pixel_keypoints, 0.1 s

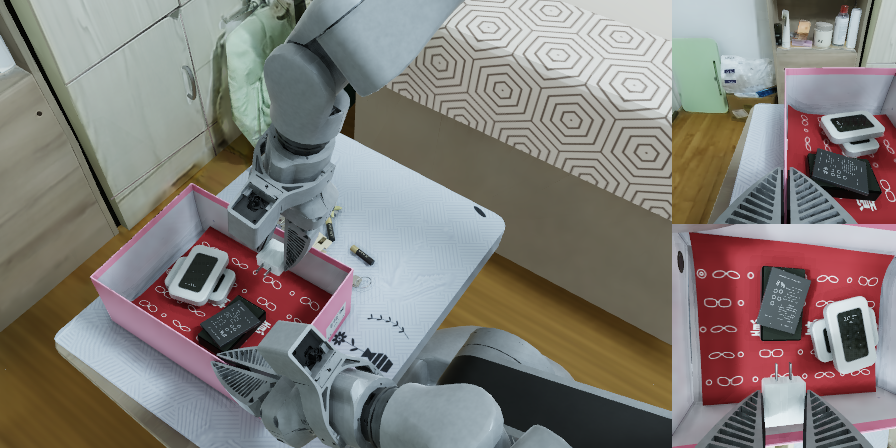R -79 36 835, -18 53 83, -82 -55 17, 35. L -131 167 745, -72 -3 70, 54 -65 53, 4. Camera 787, 0 -63 -78

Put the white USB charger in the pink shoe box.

R452491525448567526437555519 L457743500395701499385720502
